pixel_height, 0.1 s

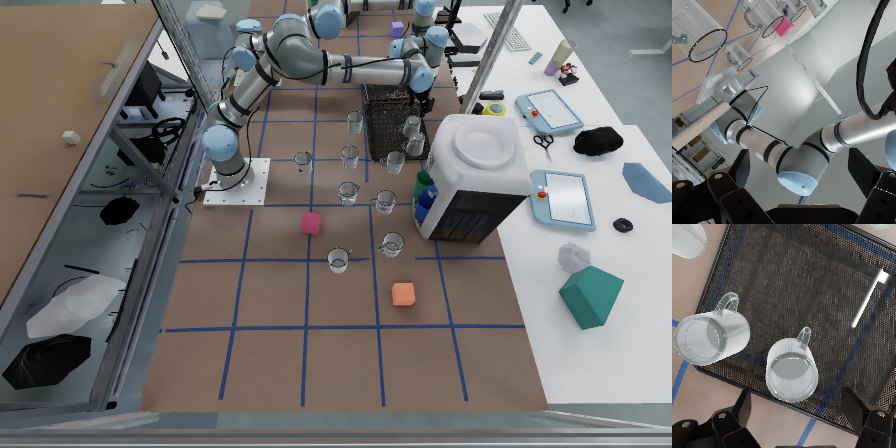R 331 872 1030, -1 100 0, -44 0 90, 82. L 182 744 1143, -64 0 -77, 59 -64 -49, 87. Camera 1004, -2 88 48, 100 2 0

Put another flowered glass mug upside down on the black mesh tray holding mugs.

R417109140500500500501 L383067259500500500501
